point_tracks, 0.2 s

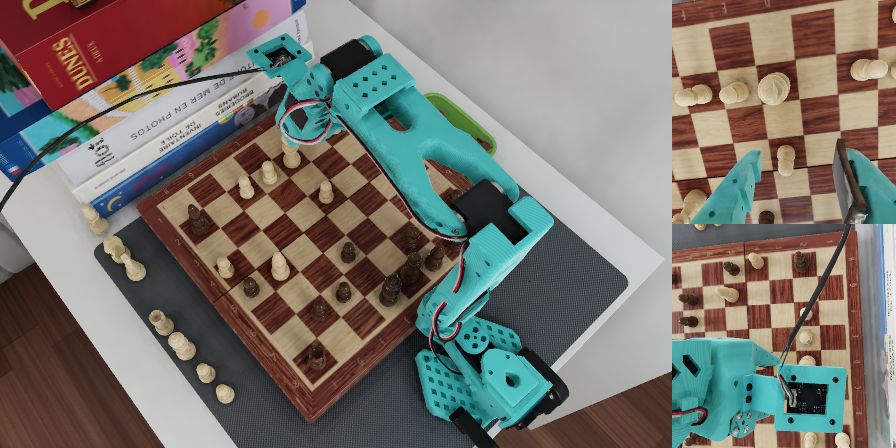R -19 -91 557, -23 16 96, 82 -50 28, 24. Camera 559, 1 -45 -89
0: (346.9, 80.4, 0.441)
1: (296.9, 139.9, 0.551)
2: (334.7, 119.5, 0.563)

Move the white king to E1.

0: (330.9, 78.9, 0.445)
1: (280.9, 136.5, 0.554)
2: (318.5, 113.9, 0.567)
